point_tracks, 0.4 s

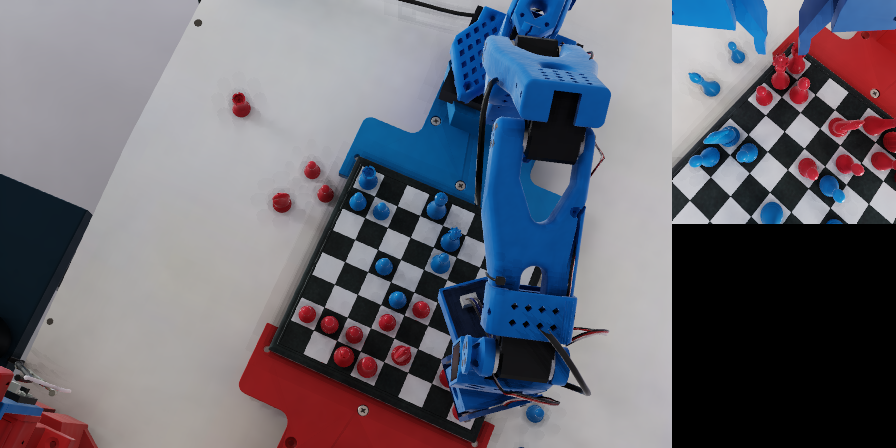R 120 121 643, 0 27 96, -97 23 -6, 15. Camera 725, 0 -26 -97
0: (526.5, 364.8, 0.527)
1: (513.9, 375.9, 0.644)
2: (470.4, 386.6, 0.642)

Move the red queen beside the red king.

0: (523.9, 365.0, 0.546)
1: (511.8, 377.1, 0.662)
2: (470.0, 387.8, 0.660)
